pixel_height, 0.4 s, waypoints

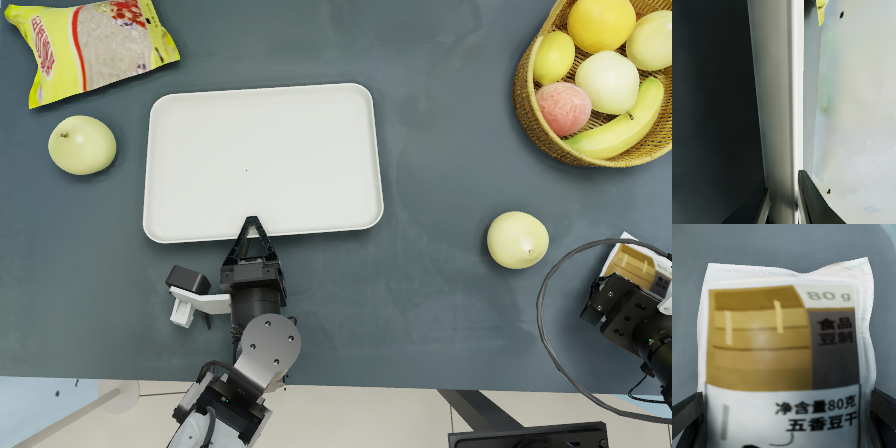R 385 645 -41, 20 91 37, 87 0 -48, 90. L -94 640 50, -10 37 92, -3 -93 37, 15. Camera 703, 2 100 9, 100 -2 0

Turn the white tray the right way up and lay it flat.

R631302058500500500495 L260244024480507498511
